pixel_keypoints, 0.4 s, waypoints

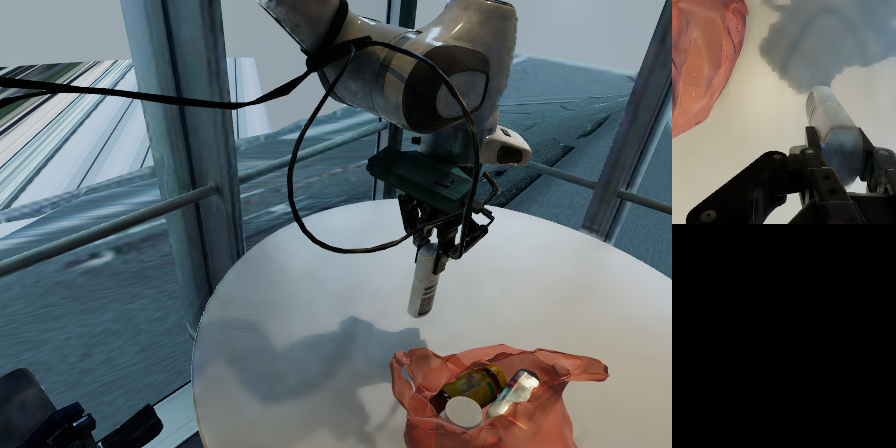R 138 53 665, -6 84 53, -67 -43 60, 28. Camera 532, 4 -86 -52

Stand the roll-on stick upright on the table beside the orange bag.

R621478549613585555602576528
